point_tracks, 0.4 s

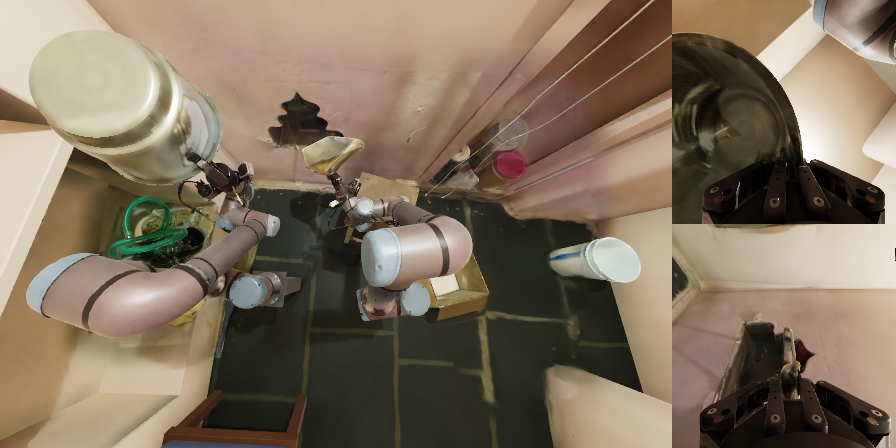R -27 -248 952, -50 -83 23, -1 -26 -97, 23. L -348 -166 481, 5 -14 -99, 70 71 -6, 7. Camera 1146, -1 -25 -97
0: (343.1, 192.3, 0.924)
1: (330.5, 174.7, 0.973)
2: (330.2, 170.1, 0.931)
10: (219.0, 174.6, 0.599)
11: (196.4, 159.5, 0.480)
12: (189.0, 151.7, 0.482)

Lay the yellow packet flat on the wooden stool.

0: (373.5, 189.6, 0.853)
1: (352.0, 174.3, 0.884)
2: (352.3, 172.0, 0.865)
10: (219.1, 174.6, 0.599)
11: (195.4, 158.4, 0.480)
12: (190.0, 152.7, 0.481)
